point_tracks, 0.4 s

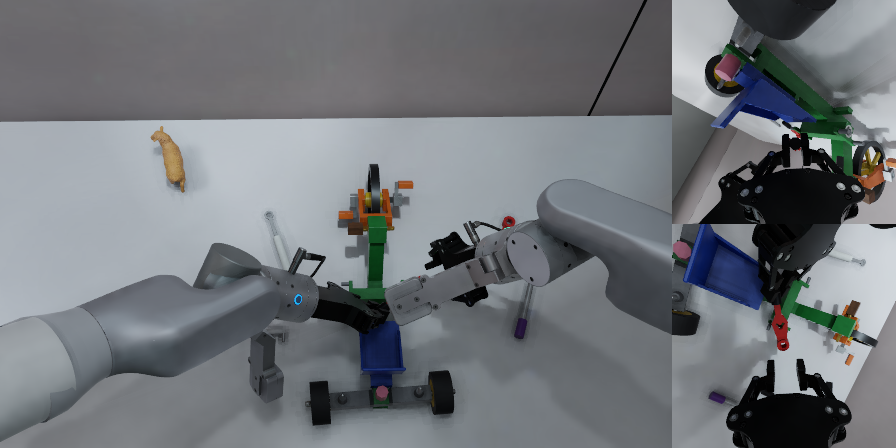R 135 65 1001, -33 19 92, -44 -90 3, 26. L 50 115 1021, 67 20 72, -60 -43 68, 12. Camera 1052, 0 -44 -90
0: (489.6, 260.9, 0.890)
1: (449.7, 290.9, 1.000)
2: (433.7, 258.8, 1.002)
10: (310.8, 300.5, 0.935)
11: (366.5, 306.2, 1.032)
12: (382.3, 318.7, 1.010)

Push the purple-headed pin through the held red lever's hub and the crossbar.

0: (507.5, 292.6, 0.895)
1: (456.1, 307.4, 1.007)
2: (450.5, 272.2, 1.006)
10: (310.7, 300.5, 0.935)
11: (369.5, 308.5, 1.028)
12: (379.2, 316.2, 1.014)
